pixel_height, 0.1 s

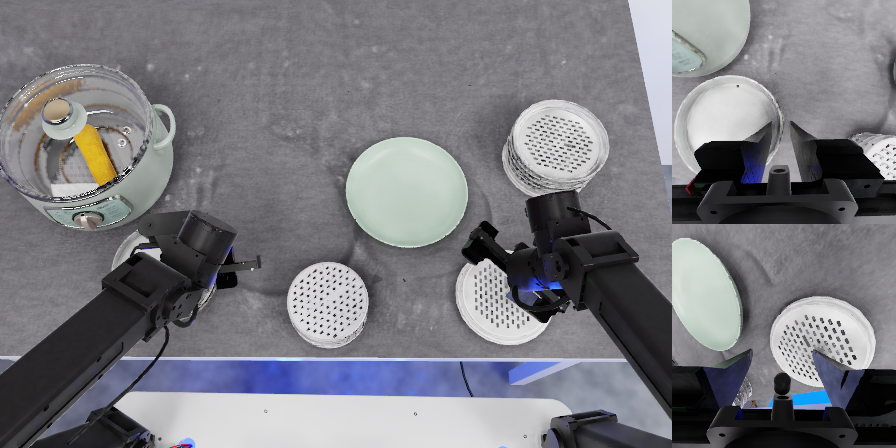R 215 835 249, -30 93 20, 75 36 -56, 86. L -208 812 265, -6 89 46, 99 1 12, 25. Camera 884, -2 93 37, 100 2 0

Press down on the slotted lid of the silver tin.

R492275059500500500501 L206264071500500500475
